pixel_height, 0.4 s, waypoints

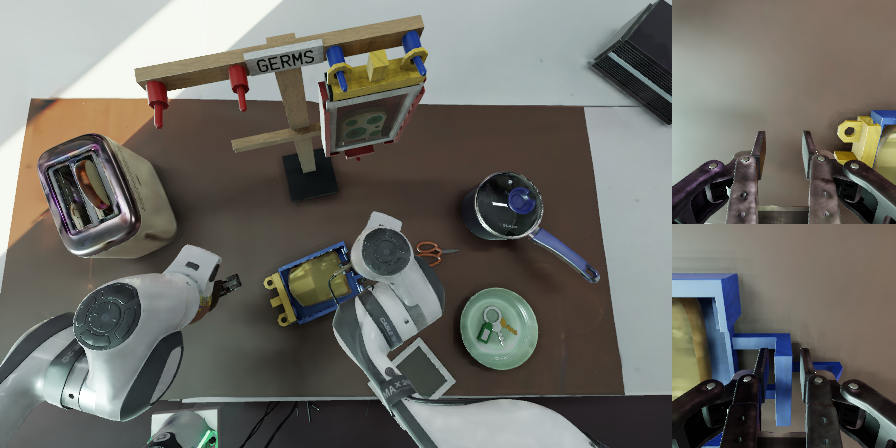R 88 742 19, 1 100 -1, 92 -1 39, 27. L -247 670 -53, 0 100 0, 92 0 39, 36. Camera 763, 2 99 15, 100 -2 0

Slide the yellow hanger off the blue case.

R363259023500500500498 L223290093500500500499
